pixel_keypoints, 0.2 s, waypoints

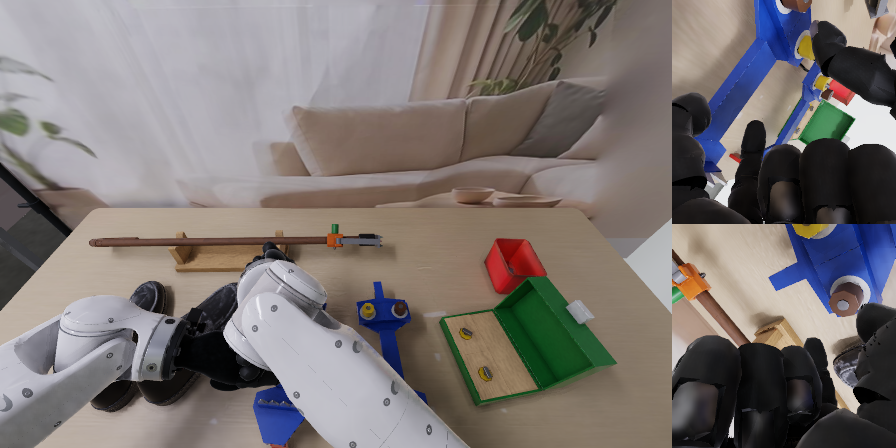R -112 143 550, 0 73 68, 30 65 -70, 33, tips -16 -129 202, 4 -172 205, -4 -124 119, -5 -129 104, 21 -117 96. L -114 233 486, 26 54 80, 97 -17 -19, 37, tips -22 135 204, 0 174 196, -4 128 108, 4 136 94, 15 128 80. Camera 622, -1 -70 -72

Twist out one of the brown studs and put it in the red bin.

R433549500441590504445628496t500500500i500500500m500500500r500500500l500500500 L403685492457702491424704496t500500500i500500500l500500500
